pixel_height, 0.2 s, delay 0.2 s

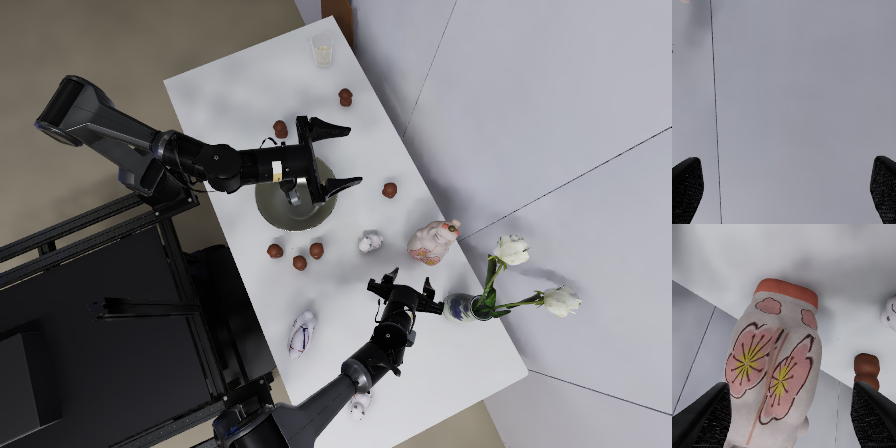R 170 807 66, 36 72 59, -93 18 33, 63. L 23 577 262, 95 23 21, -21 -1 98, 87. Camera 953, 0 97 23, 100 0 0

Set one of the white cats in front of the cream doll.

R397297131478468487499 L348156376500500500501
